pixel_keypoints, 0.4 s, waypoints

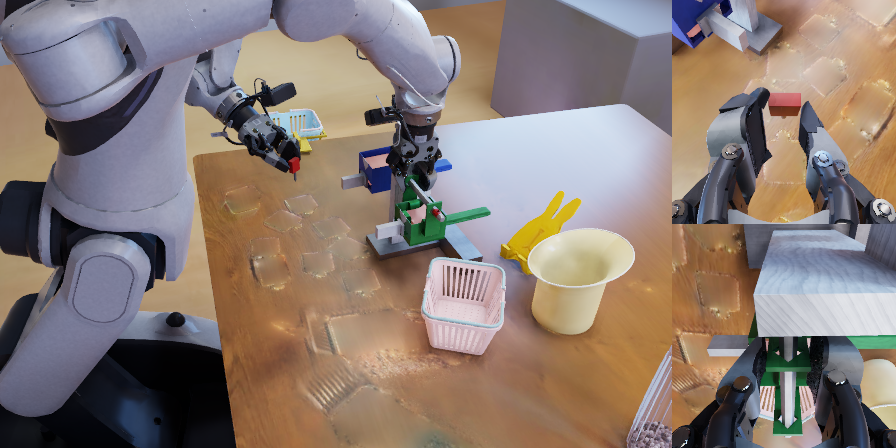R 136 -70 1209, -1 75 66, 94 -22 27, 30. L -93 -120 1320, 71 69 -14, -57 45 -69, 21. Camera 822, 0 -81 -59

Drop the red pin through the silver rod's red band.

R581360501565445503583439500 L412349500449413504458406496
